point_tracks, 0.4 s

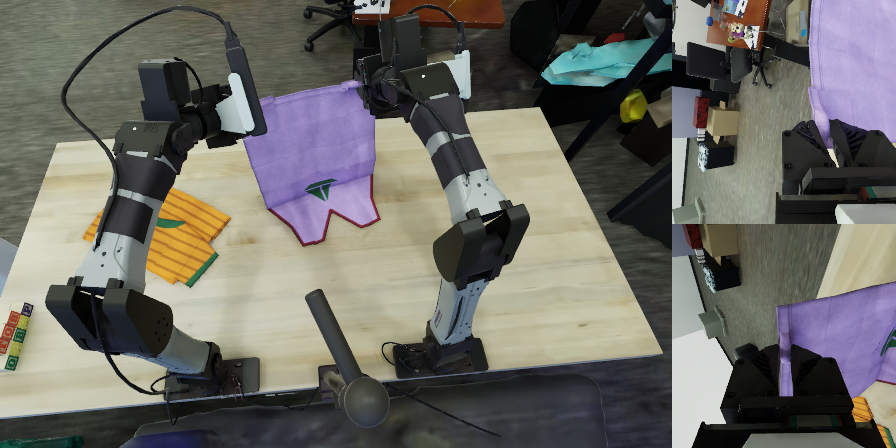R 49 -300 776, -28 -37 89, 20 88 43, 11. L -172 -233 727, 42 -44 80, 21 90 38, 12. Camera 851, -1 -48 -87
0: (381.1, 84.8, 0.670)
1: (357.8, 75.6, 0.770)
2: (360.4, 91.0, 0.783)
10: (207.8, 119.5, 0.631)
11: (252.3, 115.1, 0.733)
12: (247.5, 98.9, 0.721)

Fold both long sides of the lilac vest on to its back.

0: (377.7, 61.9, 0.628)
1: (348.3, 41.4, 0.708)
2: (349.5, 52.1, 0.721)
10: (191.4, 104.0, 0.584)
11: (236.4, 88.4, 0.677)
12: (232.6, 77.2, 0.667)
